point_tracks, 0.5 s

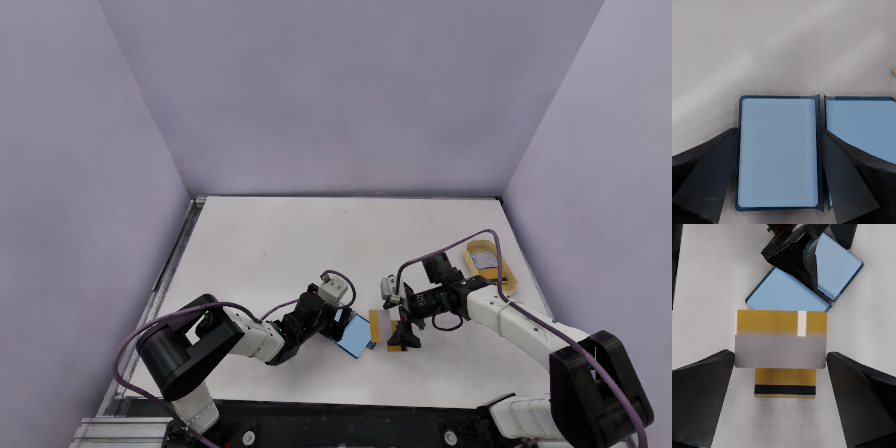R 130 243 798, -81 40 44, -2 -76 65, 85. L -4 246 900, 54 -18 83, 80 42 -43, 78. Camera 857, -1 -66 -75
0: (434.8, 309.2, 0.746)
1: (391.6, 344.2, 0.764)
2: (386.3, 303.4, 0.832)
10: (308.5, 332.3, 0.801)
11: (349.1, 322.5, 0.879)
12: (320.9, 303.5, 0.921)

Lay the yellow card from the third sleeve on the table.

0: (434.8, 309.2, 0.746)
1: (391.6, 343.5, 0.765)
2: (386.3, 304.0, 0.831)
10: (300.7, 329.7, 0.805)
11: (339.5, 317.5, 0.891)
12: (310.1, 301.0, 0.927)
